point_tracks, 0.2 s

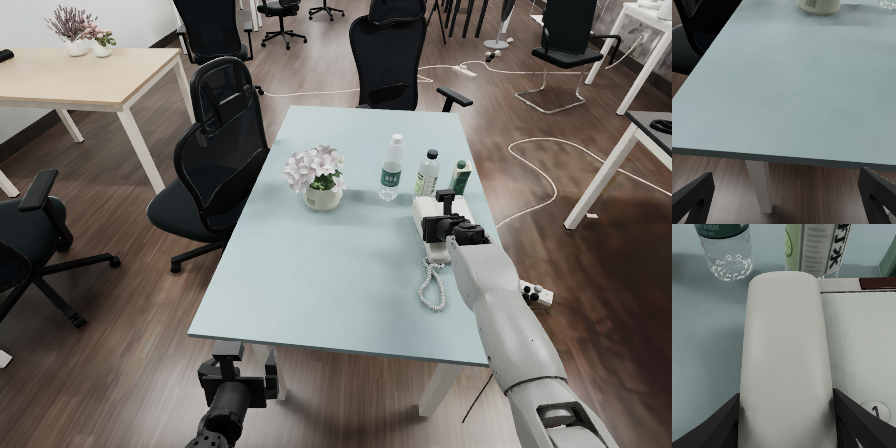R 276 -3 951, -11 -20 97, 99 -8 9, 52. L -169 255 645, 3 -37 93, 100 0 -4, 89. Base. Camera 734, 0 -71 -70
0: (450.9, 232.4, 0.835)
1: (420.2, 224.1, 0.948)
2: (444.5, 221.9, 0.955)
10: (228.5, 409.7, 0.534)
11: (277.2, 355.4, 0.643)
12: (221.5, 354.6, 0.647)
base: (0.000, 0.000, 0.000)

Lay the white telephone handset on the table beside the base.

0: (451.4, 231.9, 0.832)
1: (427.5, 223.0, 0.947)
2: (437.9, 222.1, 0.950)
10: (228.5, 409.7, 0.534)
11: (277.2, 355.5, 0.643)
12: (221.5, 354.7, 0.647)
